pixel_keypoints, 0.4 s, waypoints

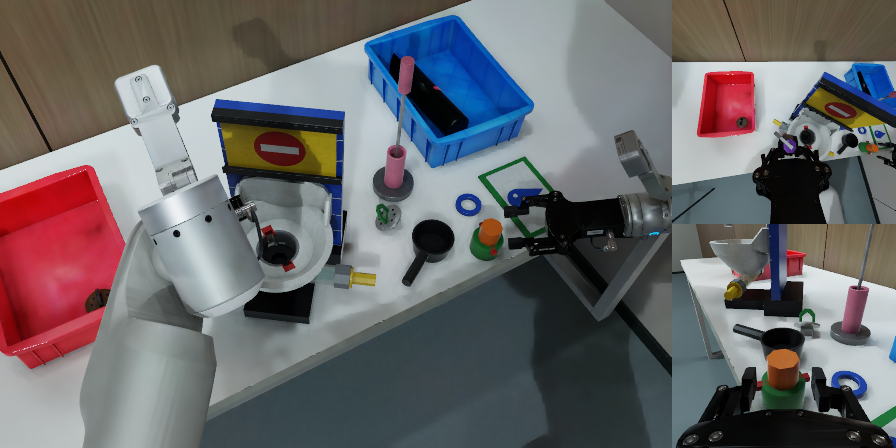R 251 4 938, -97 11 20, 2 -82 57, 44. L -141 -4 722, -20 -7 98, 89 -42 15, 16. Camera 830, 0 -56 -83

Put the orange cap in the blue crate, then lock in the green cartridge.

R773491499685536498679475501 L247520551230525524216543519
